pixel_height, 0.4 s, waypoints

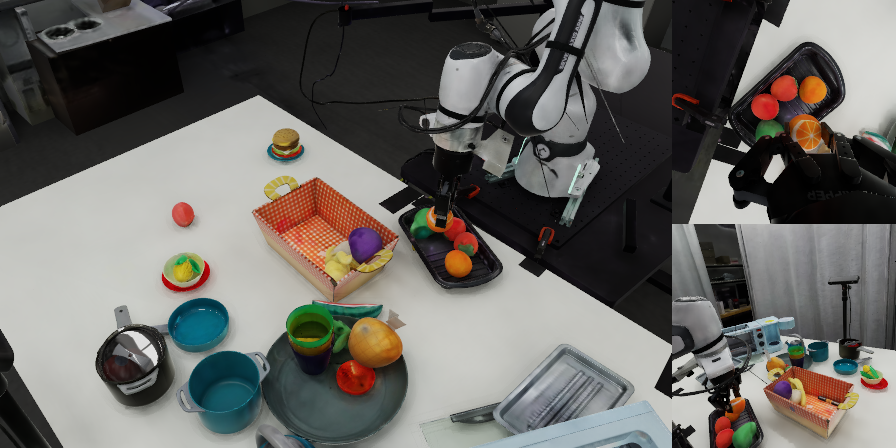R 226 768 867, -2 99 -12, -36 -12 -93, 51. Camera 878, 0 67 74, 100 -1 0

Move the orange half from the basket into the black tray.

R440243043500500500460
